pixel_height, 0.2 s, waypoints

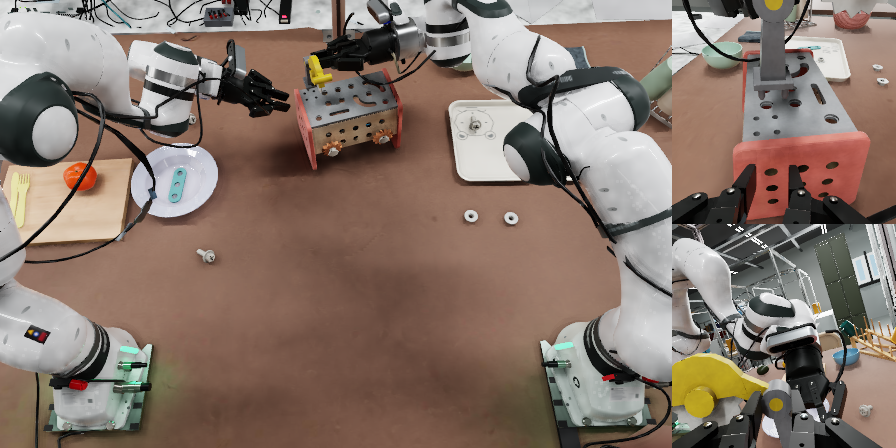R -57 776 791, -96 -1 -29, -28 28 92, 28. L -148 893 775, 85 52 10, 13 -1 -99, 30. Camera 1049, -2 90 44, 100 2 0

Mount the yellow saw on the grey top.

R316066248496501498472 L284102156500500500501
